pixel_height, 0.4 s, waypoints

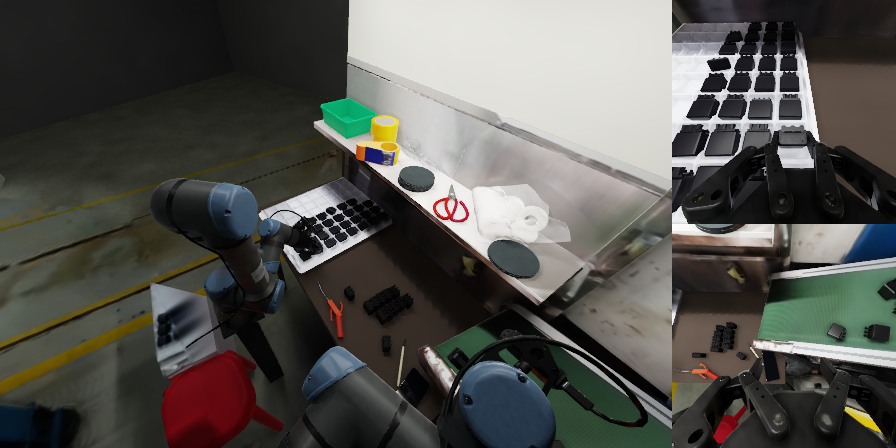R 283 565 122, 41 88 24, 54 -2 -84, 86. L -82 903 747, 53 77 36, 57 -1 -82, 44. Camera 972, 0 71 70, 100 0 0

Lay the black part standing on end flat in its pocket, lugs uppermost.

R450355385505458490454 L318243096497499499460
